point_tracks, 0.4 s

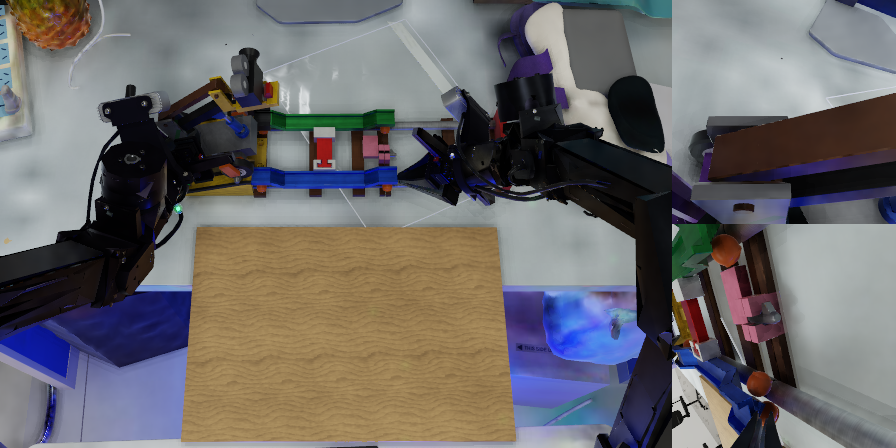R 87 -60 910, -75 7 66, 62 44 65, 0. L -188 -109 895, 13 -64 76, 95 -13 -28, 22. Camera 855, 1 -37 -93
0: (489.4, 165.3, 0.830)
1: (400.7, 172.8, 0.903)
2: (409.5, 180.4, 0.916)
10: (153.3, 194.8, 0.804)
11: (200.0, 133.5, 0.889)
12: (169.9, 139.1, 0.901)

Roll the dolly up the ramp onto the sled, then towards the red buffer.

10: (172.4, 193.2, 0.798)
11: (208.5, 134.3, 0.888)
12: (193.6, 136.5, 0.893)
